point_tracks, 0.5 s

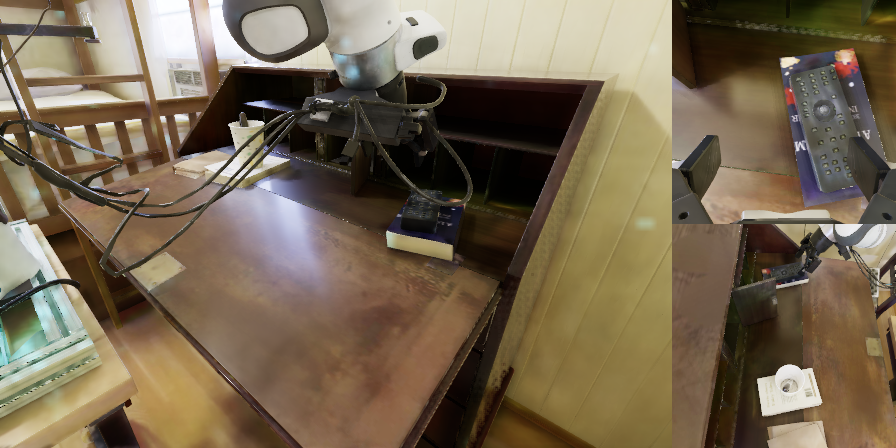R 97 -111 548, 31 50 81, 83 26 -49, 85. Camera 284, 0 -88 -47
0: (379.0, 100.1, 0.451)
1: (366.5, 153.0, 0.573)
2: (423.8, 163.4, 0.522)

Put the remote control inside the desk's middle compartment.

0: (407.0, 139.9, 0.418)
1: (381.6, 179.7, 0.543)
2: (446.6, 189.9, 0.505)
